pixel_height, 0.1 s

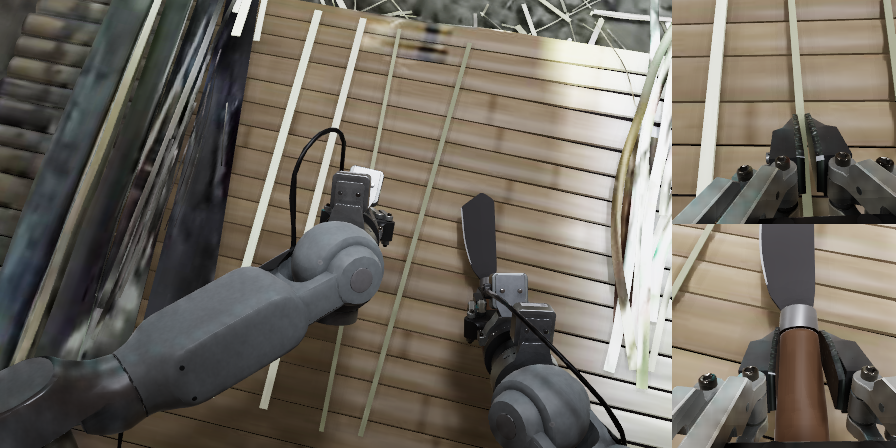R 199 1188 477, 0 72 69, 100 0 0, 27. L 38 1192 599, 11 80 60, 98 -1 -18, 5. Camera 1223, 0 90 44, 100 0 0

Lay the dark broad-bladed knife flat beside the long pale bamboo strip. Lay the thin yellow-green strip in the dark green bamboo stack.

R485277072502500500473 L357194064501501500495
